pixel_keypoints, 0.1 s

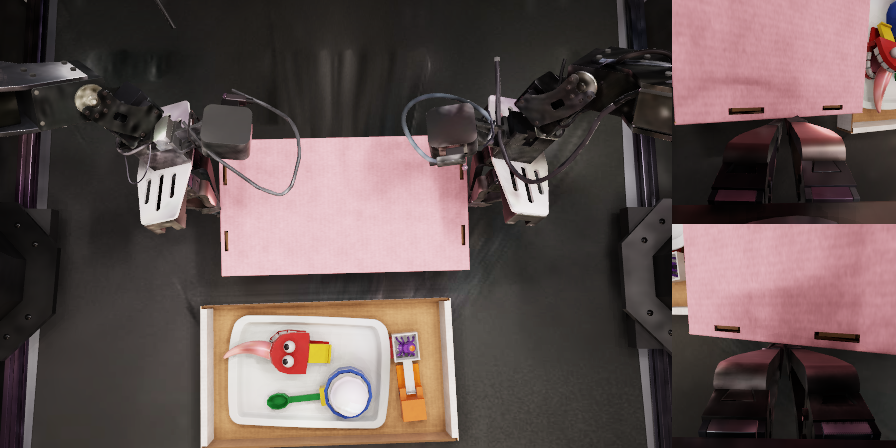R 170 -29 645, -28 45 85, -4 -89 46, 0. L -150 -24 642, 31 43 85, 4 89 -46, 0. Camera 717, 0 -12 -99

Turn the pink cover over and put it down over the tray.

R684365515626467502624447504 L330380514389479502390459504
